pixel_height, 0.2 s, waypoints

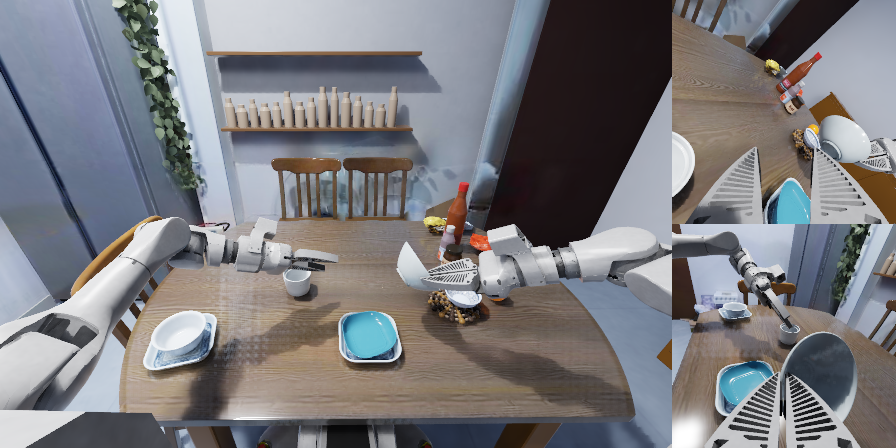R 213 409 499, -81 45 37, 34 -15 93, 4. L -26 442 605, 88 37 31, 48 -73 -49, 69. Base. Camera 592, 0 47 88, 100 0 0

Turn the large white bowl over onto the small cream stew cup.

R425276190498502513496 L334264154490496488499 B500500500
